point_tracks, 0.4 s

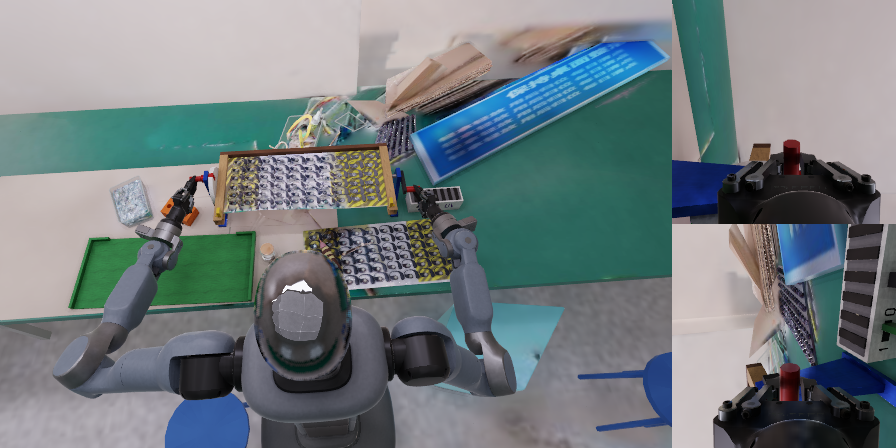R 275 -122 1291, -31 -62 72, 3 75 66, 22. L -479 -150 1256, 23 -85 46, 0 -48 -88, 18. Camera 1245, 0 -47 -88
0: (431.8, 209.7, 1.205)
1: (415.4, 184.3, 1.277)
2: (414.0, 194.0, 1.305)
10: (179.6, 209.2, 1.200)
11: (192.9, 176.4, 1.239)
12: (196.7, 182.9, 1.273)

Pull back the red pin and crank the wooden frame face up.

0: (431.8, 209.7, 1.205)
1: (415.1, 186.8, 1.284)
2: (414.4, 191.5, 1.298)
10: (180.1, 209.3, 1.200)
11: (194.6, 178.1, 1.247)
12: (196.5, 181.5, 1.264)
